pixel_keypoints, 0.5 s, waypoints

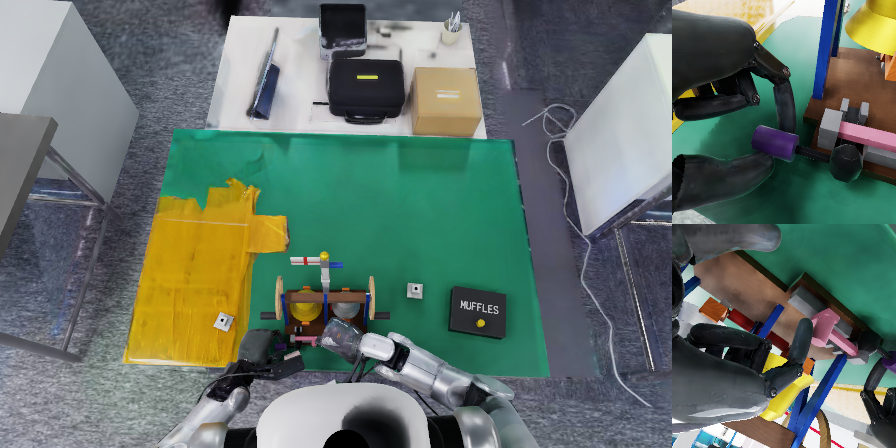R -16 339 1262, -21 22 95, -87 -48 -8, 57, tips 82 124 76, 42 146 148, 26 99 68, 2 107 71, -20 113 68. L -155 347 1289, 47 21 85, -20 97 -13, 15, tips 46 -127 80, 7 -126 144, -8 -97 68, -29 -99 69, -49 -98 67. Camera 1326, 1 -41 -91

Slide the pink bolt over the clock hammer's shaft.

R504686494505692495483675495t500500500 L419685500443698499448669501t500500500i500499500
